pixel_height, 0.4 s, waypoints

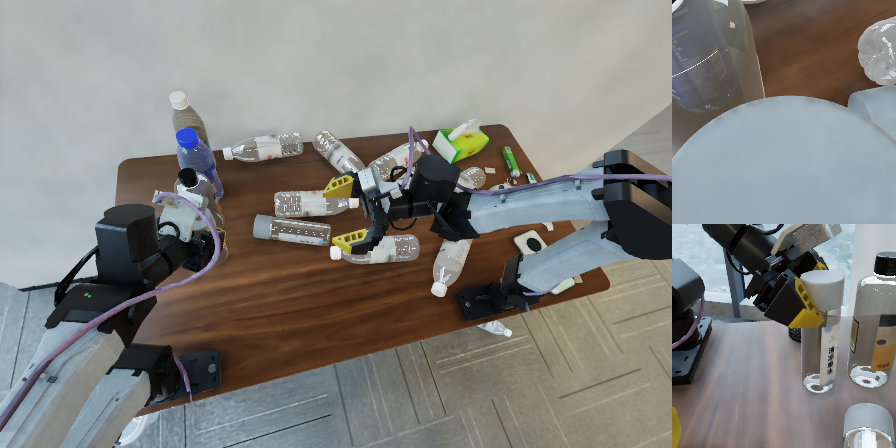R 61 483 280, -98 10 -20, -20 0 98, 93. L -187 554 274, 22 59 78, 96 0 -28, 54. Camera 687, 12 87 48, 99 -13 0

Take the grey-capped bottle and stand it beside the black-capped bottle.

R339213215502500501501 L201230130499498501493
